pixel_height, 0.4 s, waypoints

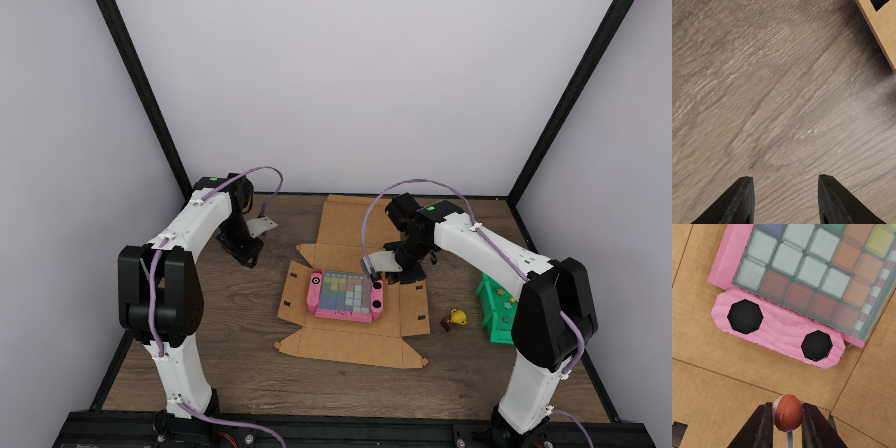R 144 680 448, -23 97 7, -31 -14 94, 12. L -214 676 497, 5 100 5, 76 -1 -65, 28. Camera 804, 1 73 68, 100 -1 0

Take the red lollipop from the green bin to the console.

R358287096503451487497 L248260128500500500501
